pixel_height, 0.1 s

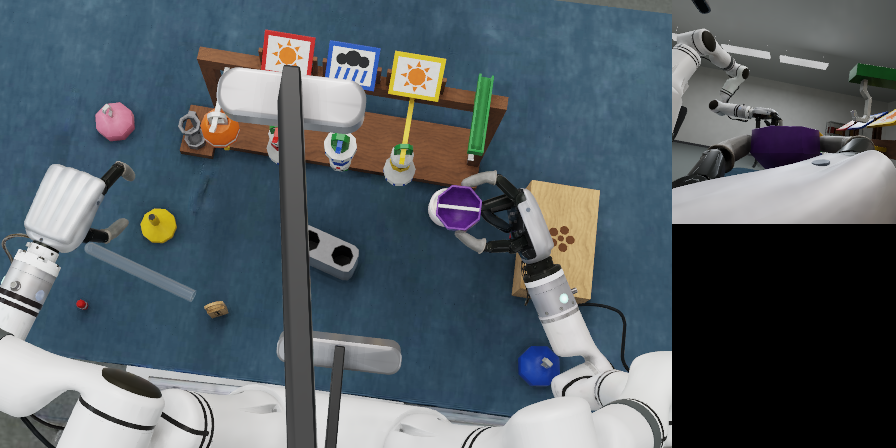R 182 1122 323, -90 -43 5, 14 -18 97, 60, tips -3 83 137, -14 135 153, -14 79 81, -30 80 71, -46 83 61. L -295 1114 335, 62 74 27, 20 -49 85, 55, tips 2 82 134, 19 131 150, 18 80 81, 34 81 71, 54 79 71. Camera 1354, 0 97 26, 100 0 0

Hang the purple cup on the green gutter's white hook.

R468200241488502513455t500500500i500500500 L124201240500500500506t500501499i500500500
